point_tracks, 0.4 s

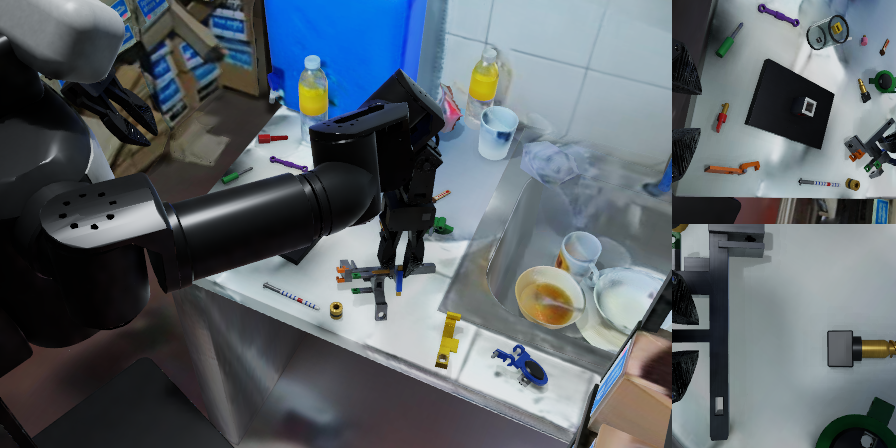R 111 88 1290, -8 81 59, 98 -5 19, 19. L -338 -159 1297, 63 63 46, -28 73 -62, 25. Camera 1068, 0 -65 -76
0: (406.6, 218.6, 1.219)
1: (387.2, 273.5, 1.286)
2: (408.1, 272.2, 1.293)
10: (96.7, 88.3, 1.242)
11: (143.0, 144.1, 1.283)
12: (153.9, 128.0, 1.311)

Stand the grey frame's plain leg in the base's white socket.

0: (405.4, 220.7, 1.223)
1: (391.3, 275.0, 1.291)
2: (402.0, 274.3, 1.295)
10: (96.7, 88.3, 1.242)
11: (143.2, 144.0, 1.284)
12: (153.8, 128.1, 1.311)
